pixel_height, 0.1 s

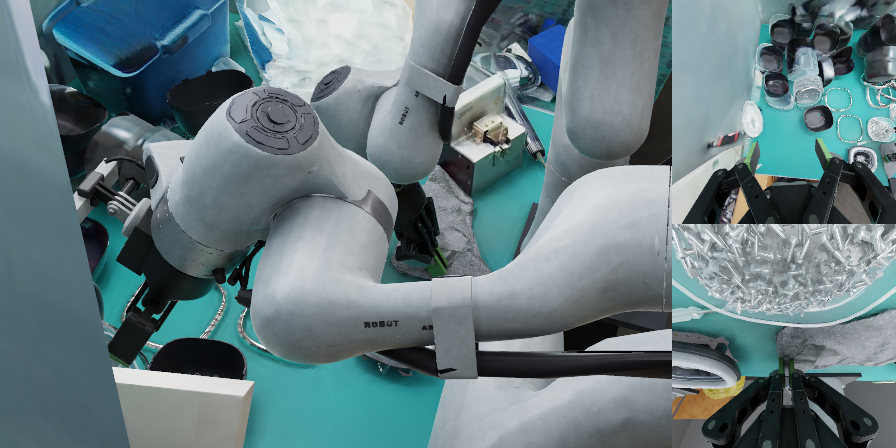R 149 1197 1134, 45 88 -13, 28 0 96, 9. L -193 834 712, -44 88 17, 35 -1 94, 88. Camera 1222, 0 70 71, 100 0 0

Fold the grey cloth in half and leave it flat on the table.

R437249053499499494491
